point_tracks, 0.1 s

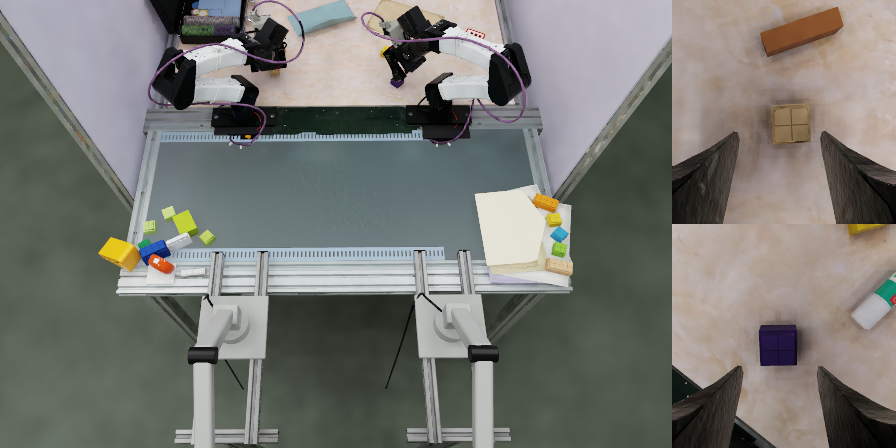R 205 -479 1659, -38 3 93, 71 -64 31, 55. L -213 -517 1690, -4 -35 93, 99 -13 -1, 61. Camera 1318, -1 -45 -89
0: (420.8, 60.4, 1.548)
1: (392.8, 79.2, 1.648)
2: (408.7, 66.2, 1.671)
10: (266.8, 66.4, 1.578)
11: (282.5, 62.0, 1.689)
12: (257.6, 65.4, 1.690)

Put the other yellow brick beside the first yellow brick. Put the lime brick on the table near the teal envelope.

0: (430.0, 52.1, 1.511)
1: (401.7, 71.9, 1.613)
2: (420.3, 61.6, 1.636)
10: (258.5, 57.5, 1.539)
11: (273.3, 56.3, 1.655)
12: (247.8, 60.4, 1.652)
